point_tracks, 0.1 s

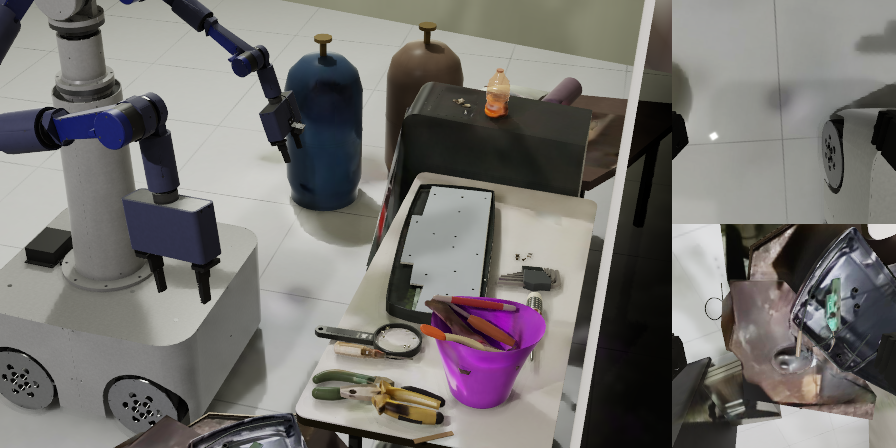R -233 99 1535, 10 91 40, 82 15 -55, 82. L -119 -200 2769, 29 87 41, -32 49 -81, 82. Base. Head 0 40. Camera 1105, 0 -85 -53
0: (169.6, 216.8, 1.487)
1: (158.8, 282.8, 1.563)
2: (208.2, 295.2, 1.507)
10: (279.1, 111.3, 2.720)
11: (285.9, 159.3, 2.728)
12: (299.2, 143.2, 2.811)
base: (0.000, 0.000, 0.000)
head: (0.000, 0.706)

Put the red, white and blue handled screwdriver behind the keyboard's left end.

0: (169.6, 216.8, 1.487)
1: (158.8, 282.9, 1.563)
2: (208.2, 295.1, 1.507)
10: (279.1, 111.2, 2.720)
11: (285.8, 159.3, 2.728)
12: (299.1, 143.2, 2.811)
base: (0.010, 0.001, 0.020)
